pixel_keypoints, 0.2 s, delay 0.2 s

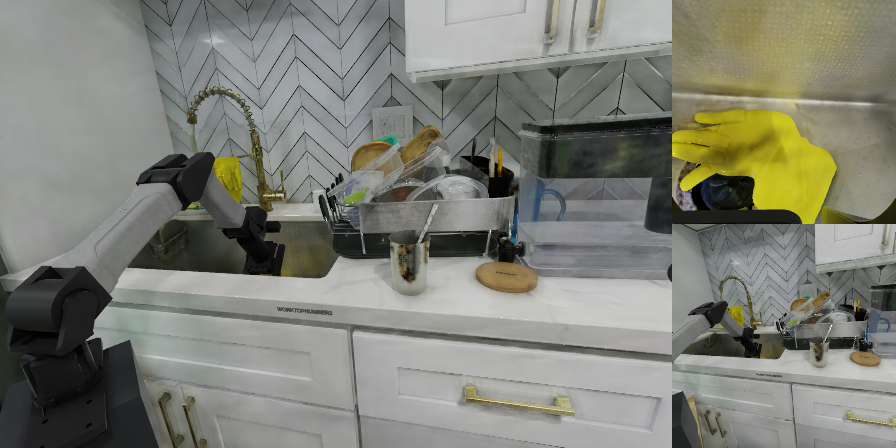R -208 177 1006, 19 56 81, 98 -2 -21, 63. Camera 543, -8 -95 -32

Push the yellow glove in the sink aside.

R420562516430587509441588519
